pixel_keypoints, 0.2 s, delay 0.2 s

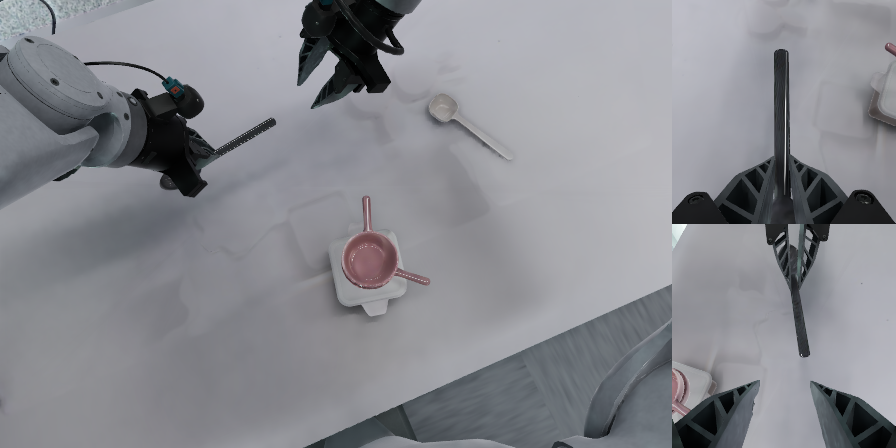R -31 -160 648, -52 50 69, -47 -85 25, 34. L -162 -86 688, 37 2 93, 57 78 -25, 9. Camera 821, 0 -28 -96

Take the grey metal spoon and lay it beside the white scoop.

R530187500486330500463272501 L330350476398390480390371477
